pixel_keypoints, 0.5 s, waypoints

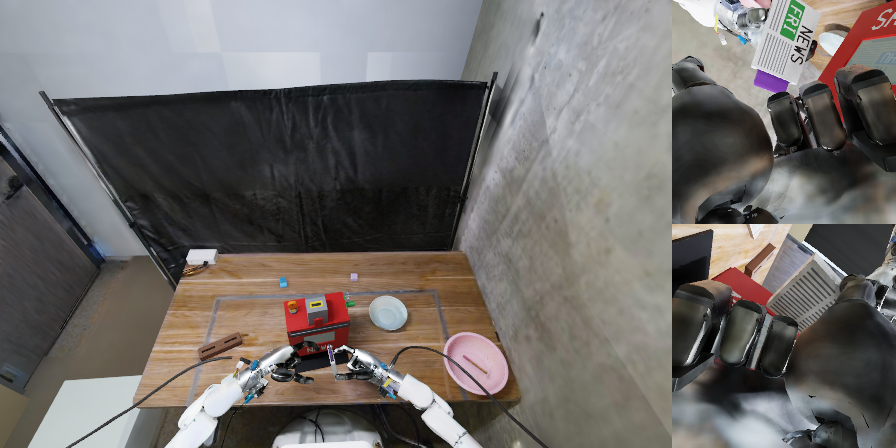R 3 489 1102, -97 14 -18, 22 52 -83, 64, tips -3 -121 247, -4 -201 248, 13 -140 144, 30 -147 140, 45 -146 122. L -75 444 1014, 91 38 17, 13 -66 74, 85, tips -52 111 240, -53 209 241, -17 145 148, 0 151 137, 18 158 128. Camera 1340, 1 -71 -71

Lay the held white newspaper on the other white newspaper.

R533724458498711447498730480t500500500i500501500 L440693495479685500472739492t500500500i500500500
